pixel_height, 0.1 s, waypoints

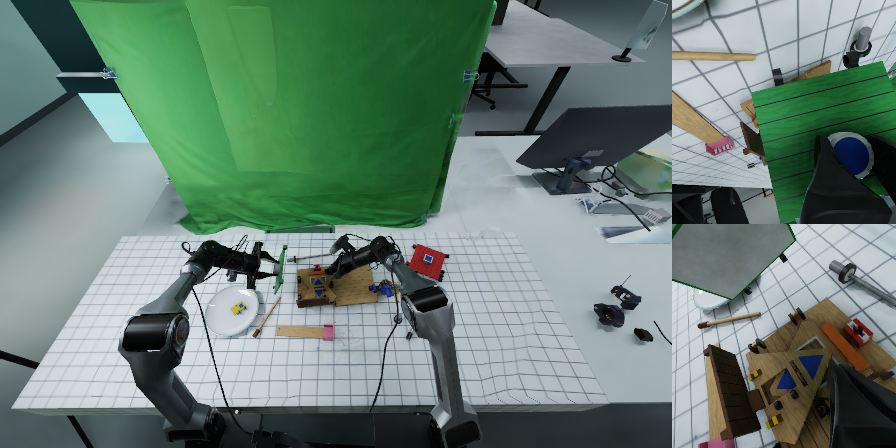R -36 823 499, -77 64 4, 36 38 85, 0. L -213 760 471, 64 73 25, 10 -40 91, 34. Camera 899, -1 76 65, 100 1 0

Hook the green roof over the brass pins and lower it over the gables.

R329271076500500500500 L282270147491496477466
